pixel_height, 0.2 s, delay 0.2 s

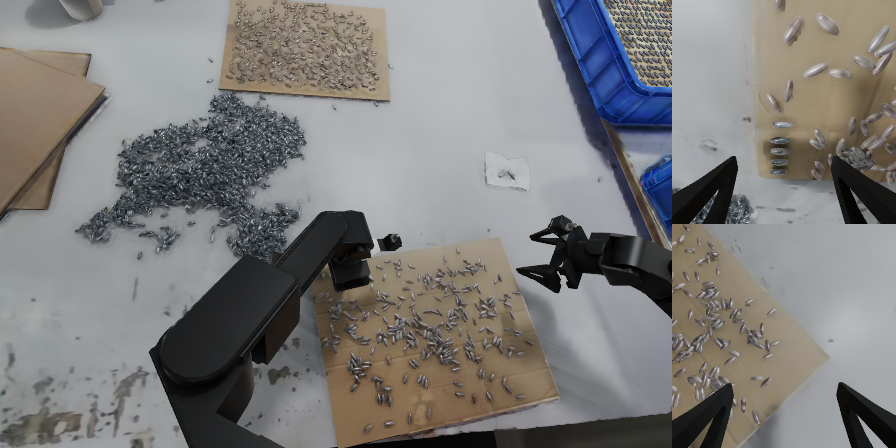R 458 706 261, -53 79 32, 51 -1 86, 80. L 85 768 240, -1 100 -3, 26 -2 -97, 73. Camera 820, 9 91 40, 100 -10 0

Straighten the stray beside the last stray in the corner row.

R530254113500500500501 L340265069502500499527
